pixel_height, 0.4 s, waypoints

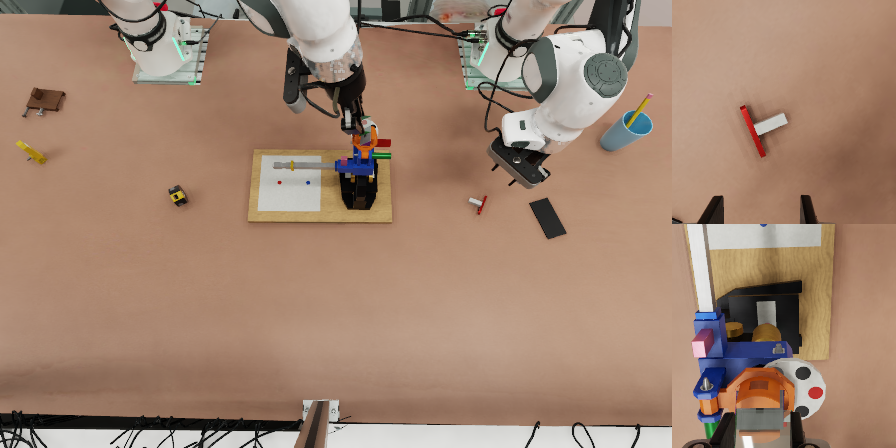R 48 635 437, 26 97 2, 4 -4 100, 37. L 416 803 401, -1 100 0, -65 -1 76, 50. Camera 936, 0 95 32, 100 0 0

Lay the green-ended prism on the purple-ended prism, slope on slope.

R361126291501499501463 L505174133500500500499
